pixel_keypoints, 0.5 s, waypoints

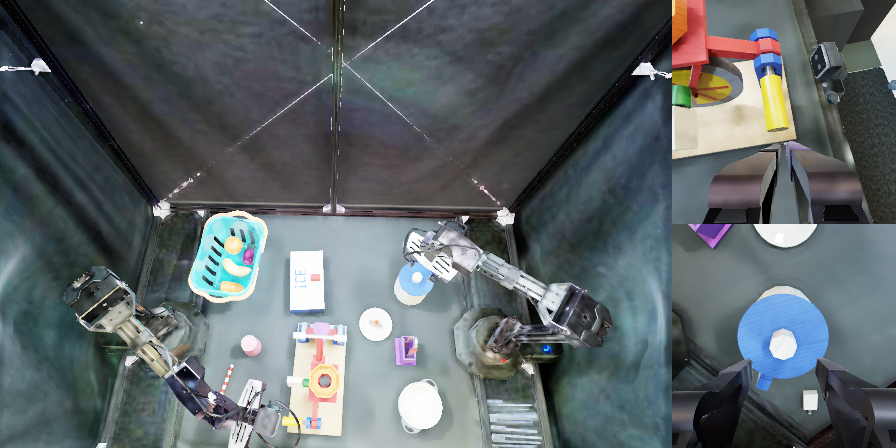R 236 129 1128, -2 44 90, -71 -64 30, 51. L -153 480 993, 55 49 68, -22 87 -44, 0. Camera 1247, 2 -44 -90

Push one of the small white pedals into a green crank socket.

R595545500595584499574556501 L411780499445799499447785499
